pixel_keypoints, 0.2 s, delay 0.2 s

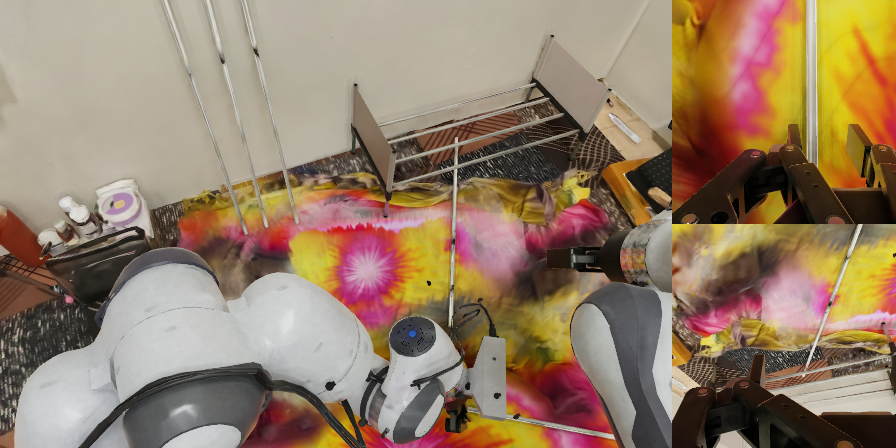R 373 55 714, 2 8 100, -100 -2 3, 88. L 253 357 926, 42 57 71, -18 82 -54, 38. Camera 1009, -1 -55 -84

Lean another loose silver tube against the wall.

L615744523629799519630749522
